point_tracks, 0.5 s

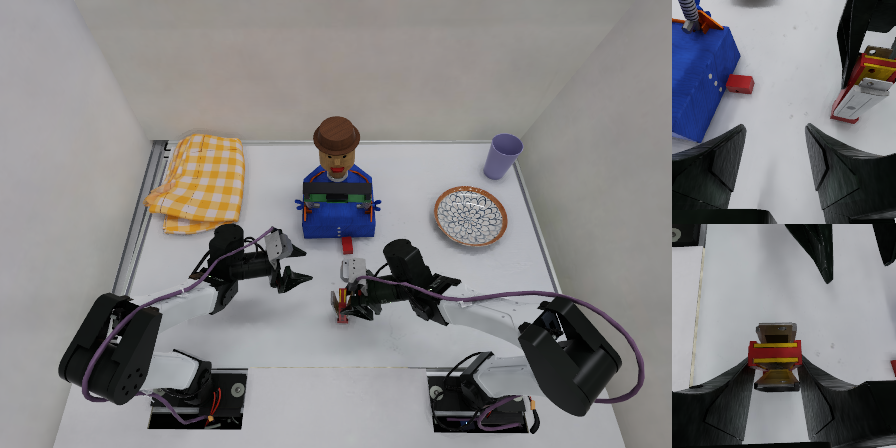R 18 179 884, -90 21 39, 3 -85 53, 40. L -73 95 913, 94 -10 33, 26 84 -47, 61. Camera 935, -2 -53 -85
0: (394.2, 294.9, 0.838)
1: (343.6, 315.2, 0.868)
2: (344.1, 290.1, 0.900)
10: (253.5, 271.9, 0.873)
11: (308.9, 280.3, 0.893)
12: (301.2, 249.4, 0.932)

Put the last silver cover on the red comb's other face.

0: (386.8, 310.9, 0.814)
1: (334.6, 312.3, 0.867)
2: (342.4, 292.6, 0.891)
10: (250.3, 266.8, 0.871)
11: (302.6, 270.7, 0.928)
12: (287.0, 246.2, 0.969)
